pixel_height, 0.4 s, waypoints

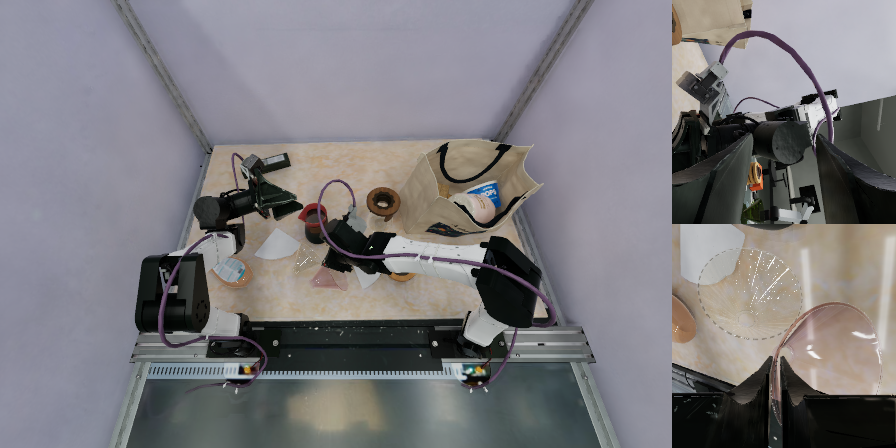R -55 762 314, -44 79 44, 83 54 -14, 5. L -119 559 389, 96 -15 25, -11 -97 -20, 50. Camera 854, -3 87 50, 100 3 0

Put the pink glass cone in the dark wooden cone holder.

R327258119499499497495 L294200295500500500501
